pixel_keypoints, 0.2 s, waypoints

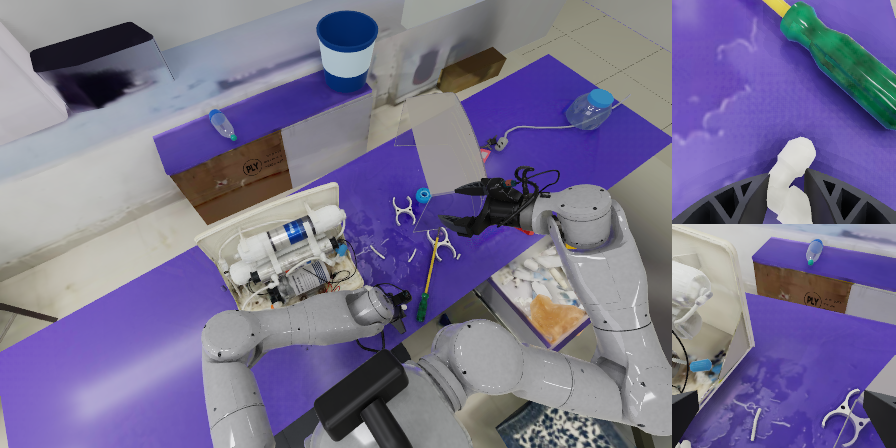R 280 -42 771, -67 -14 73, 59 -70 40, 89. L 190 257 997, 44 19 87, 47 78 -41, 26. Camera 1018, 0 -46 -89

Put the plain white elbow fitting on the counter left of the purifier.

R670482500608496502626452498 L550627500565633502559617498
